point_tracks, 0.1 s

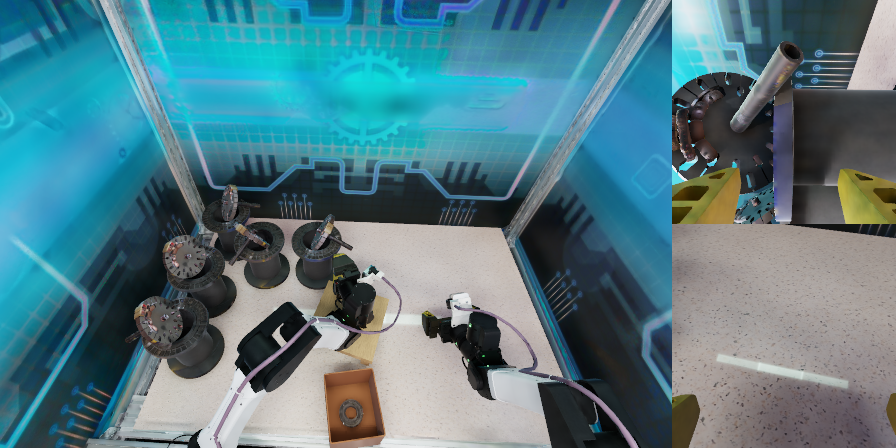R 306 247 883, -12 -33 94, 99 -15 8, 93. L 3 112 906, -35 -69 64, -2 69 73, 53. Camera 895, 1 -68 -73
0: (466.7, 340.7, 0.770)
1: (425.5, 315.2, 0.878)
2: (464.0, 308.2, 0.887)
10: (353.0, 297.5, 0.830)
11: (336.8, 270.1, 0.933)
12: (337.3, 255.0, 0.880)

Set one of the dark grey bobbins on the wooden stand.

10: (346.1, 290.0, 0.844)
11: (328.8, 263.4, 0.942)
12: (329.0, 250.6, 0.898)
